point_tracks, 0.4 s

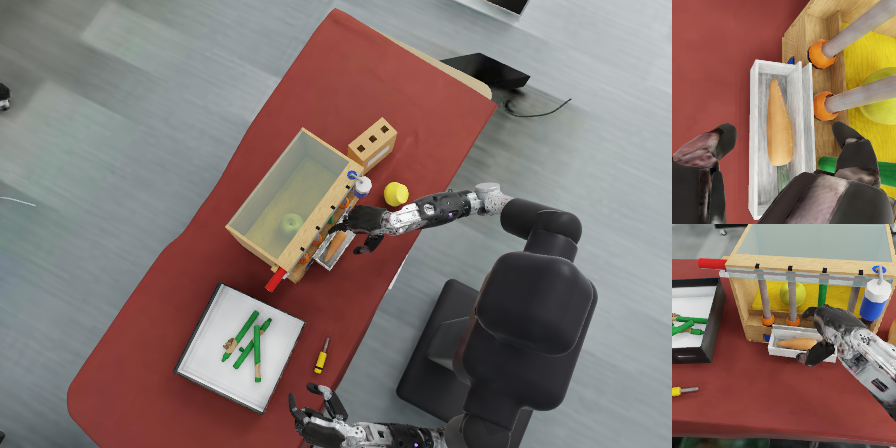R 21 43 1331, -58 37 72, -74 -62 -27, 74, tips 20 -9 140, 24 88 146, 4 36 87, -12 31 84, -31 30 83. L -75 365 1111, -56 -73 40, -78 30 -54, 36, tips 14 15 141, 13 74 147, 15 37 84, 30 31 80, 47 27 75. Camera 1409, 0 -23 -97
0: (373.4, 223.3, 1.244)
1: (357.2, 251.4, 1.343)
2: (330.8, 229.3, 1.318)
3: (0.020, -0.009, 0.140)
4: (0.024, 0.088, 0.146)
5: (0.004, 0.036, 0.087)
6: (-0.012, 0.031, 0.084)
7: (-0.031, 0.030, 0.083)
10: (331.8, 441.3, 1.064)
11: (290.7, 397.9, 1.096)
12: (311.8, 385.5, 1.127)
13: (0.014, 0.015, 0.141)
14: (0.013, 0.074, 0.147)
15: (0.015, 0.037, 0.084)
16: (0.030, 0.031, 0.080)
17: (0.047, 0.027, 0.075)

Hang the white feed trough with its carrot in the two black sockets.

0: (412.6, 208.2, 1.220)
1: (384.1, 239.9, 1.305)
2: (361.7, 210.3, 1.273)
3: (0.020, -0.009, 0.141)
4: (0.024, 0.087, 0.146)
10: (331.9, 441.3, 1.064)
11: (289.5, 398.6, 1.094)
12: (313.1, 384.8, 1.128)
13: (0.014, 0.016, 0.141)
14: (0.013, 0.074, 0.146)
